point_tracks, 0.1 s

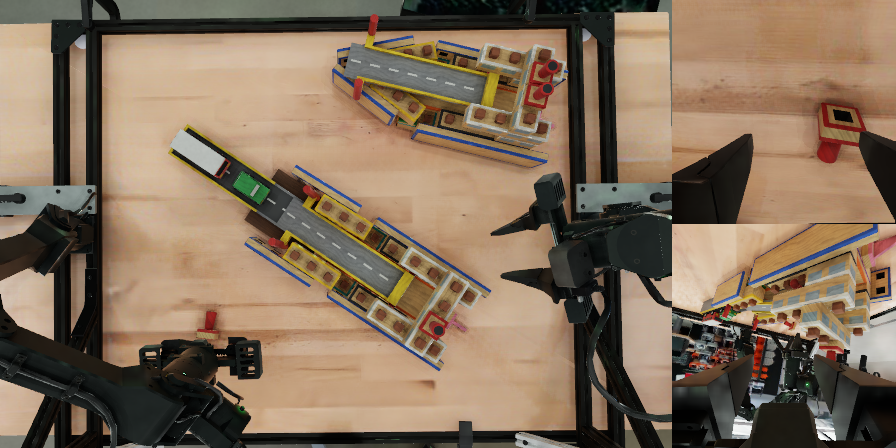R 225 39 630, -76 15 63, 30 94 14, 54. L -197 200 779, 6 -6 100, -100 5 6, 60. Camera 851, 0 -2 -100
0: (606.6, 242.3, 0.554)
1: (498.4, 227.5, 0.625)
2: (512.4, 279.1, 0.636)
10: (189.5, 372.3, 0.660)
11: (192.6, 346.4, 0.782)
12: (240.4, 344.6, 0.777)

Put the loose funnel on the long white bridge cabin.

0: (618.1, 231.1, 0.584)
1: (513.0, 208.2, 0.637)
2: (517.0, 262.6, 0.642)
10: (174.3, 378.9, 0.664)
11: (176.8, 340.8, 0.783)
12: (224.5, 345.6, 0.782)
